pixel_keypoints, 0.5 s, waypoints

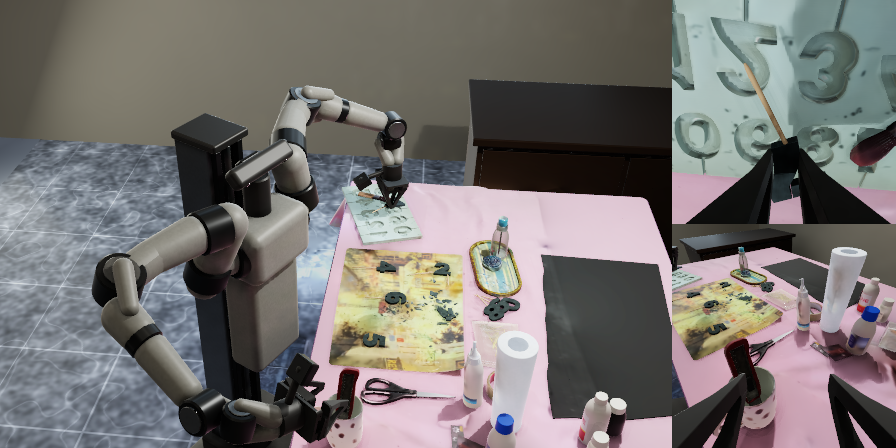R -9 306 1414, 70 -15 70, 69 40 -60, 57. L 157 -59 2269, 1 83 56, -31 -54 79, 17. Base. Camera 1285, 0 -83 -56

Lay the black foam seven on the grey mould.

R445789500480739501511775499 L553415503550465501554473504 B500500500
